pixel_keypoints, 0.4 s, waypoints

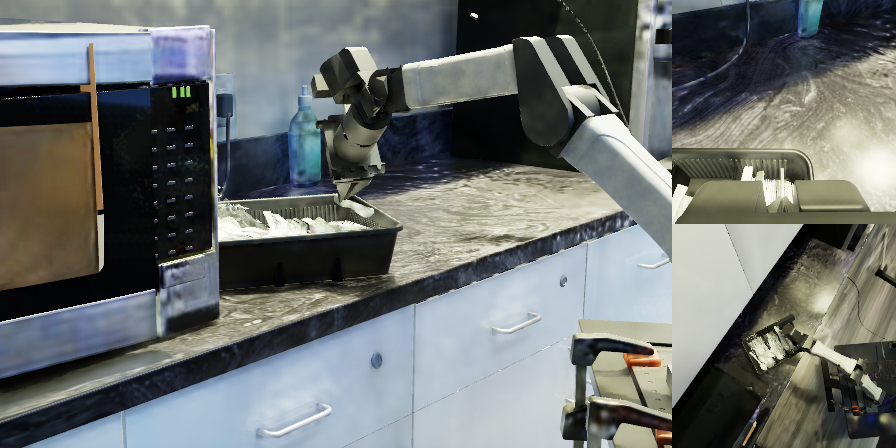R 10 -42 1502, -24 36 90, 95 -10 29, 1. Camera 387, 0 -97 -23

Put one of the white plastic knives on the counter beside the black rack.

R529387496502435498512434497
